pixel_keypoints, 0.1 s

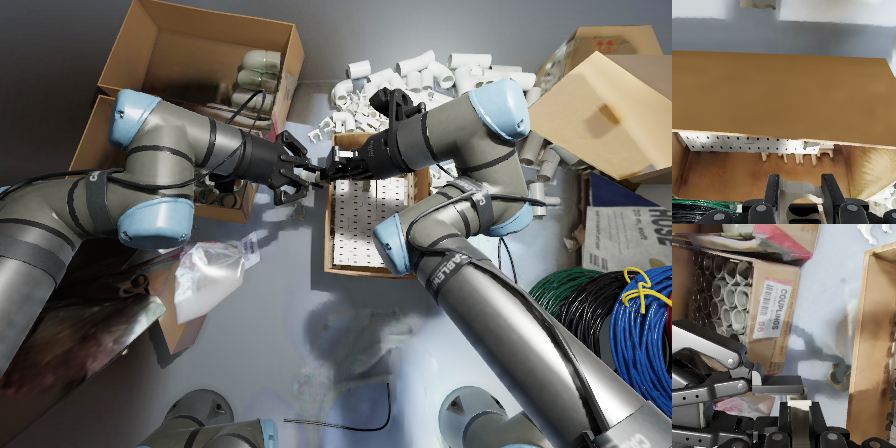R -13 -94 566, -71 12 69, 70 11 70, 14. L -40 -90 580, 70 12 71, -1 -98 17, 31. Camera 730, 1 -17 -99

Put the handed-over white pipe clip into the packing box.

R543400499489425508496429490 L427408500480425495480440505
